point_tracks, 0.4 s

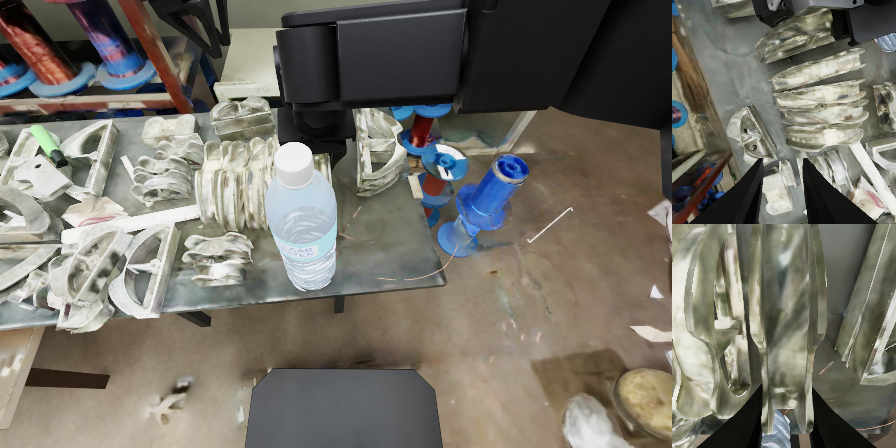R -25 -95 477, 2 48 88, 99 -11 4, 30. L -164 -251 415, 25 53 81, -19 85 -50, 29. Base. Camera 456, 0 -50 -87
0: (313.9, 101.5, 0.372)
1: (304.5, 166.3, 0.476)
2: (335.6, 163.1, 0.478)
10: (153.9, -72.4, 0.318)
11: (210.8, 52.9, 0.403)
12: (224.5, 33.7, 0.427)
base: (0.000, 0.000, 0.000)

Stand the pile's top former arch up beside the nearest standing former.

0: (309.4, 104.7, 0.376)
1: (310.2, 167.5, 0.481)
2: (322.6, 166.4, 0.482)
10: (154.0, -72.3, 0.318)
11: (210.8, 53.2, 0.402)
12: (224.8, 33.5, 0.427)
